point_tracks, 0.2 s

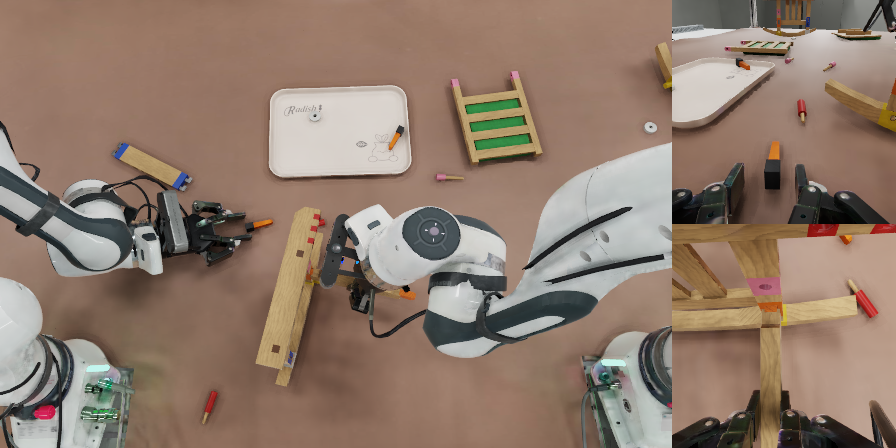R 38 108 977, -23 28 93, 23 -92 33, 16. L -191 8 1088, 89 -15 42, 31 89 -34, 42. Camera 1034, -2 -35 -94
0: (376.0, 269.6, 0.865)
1: (354.2, 291.7, 0.971)
2: (358.5, 273.0, 0.983)
10: (184.0, 237.2, 1.037)
11: (247.0, 241.7, 1.078)
12: (239.5, 214.6, 1.099)

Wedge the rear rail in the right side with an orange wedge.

0: (376.0, 269.6, 0.866)
1: (355.3, 287.4, 0.974)
2: (357.6, 277.1, 0.981)
10: (183.1, 237.1, 1.035)
11: (246.1, 242.0, 1.076)
12: (238.6, 214.5, 1.097)
